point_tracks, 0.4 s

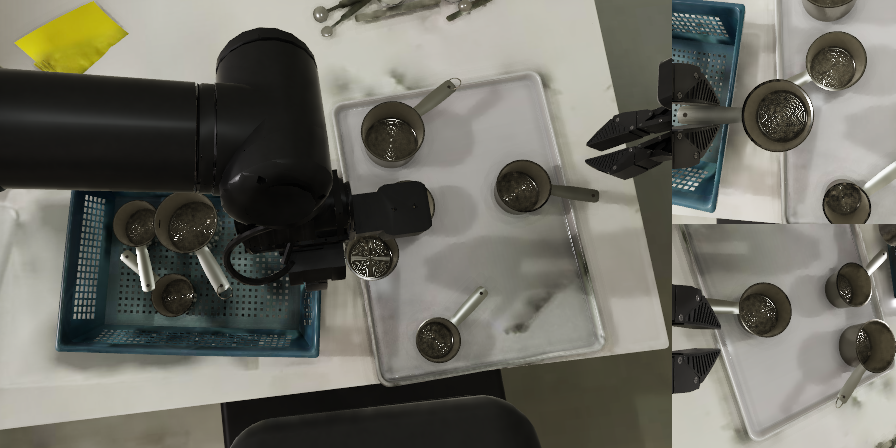R 340 -91 784, -41 14 90, 16 -96 23, 19. L -28 45 744, -4 19 98, 13 98 -18, 18. Camera 862, -4 -19 -98
0: (688.6, 126.1, 0.676)
1: (600.6, 167.4, 0.779)
2: (602.3, 139.0, 0.788)
10: (313.1, 245.4, 0.627)
11: (314.8, 276.2, 0.741)
12: (311.1, 245.5, 0.748)

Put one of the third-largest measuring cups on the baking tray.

0: (688.5, 126.3, 0.676)
1: (600.5, 167.9, 0.779)
2: (602.4, 138.7, 0.788)
10: (360.7, 262.7, 0.648)
11: (357.3, 284.3, 0.763)
12: (353.7, 268.8, 0.767)
